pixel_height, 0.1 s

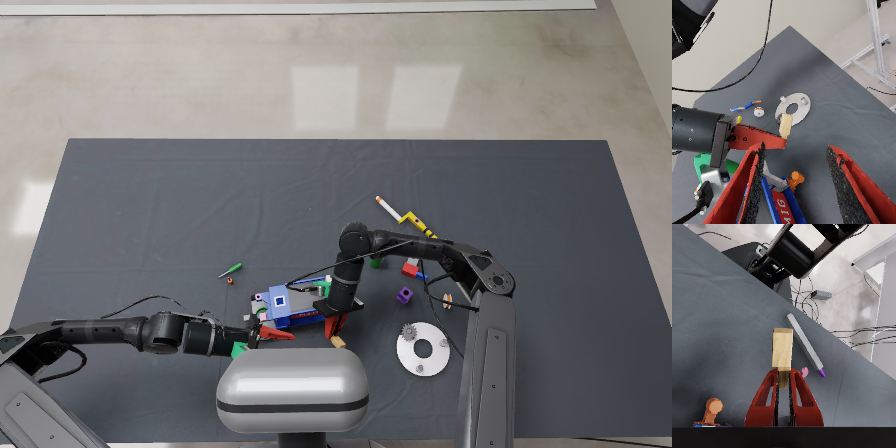R 11 1013 232, -20 73 -65, -78 -52 -35, 10. L -85 930 187, 92 39 -3, -25 53 -81, 41. Camera 1208, 2 89 45, 100 -2 0

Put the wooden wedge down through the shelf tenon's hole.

R328336204492513490490 L285347278500500500500
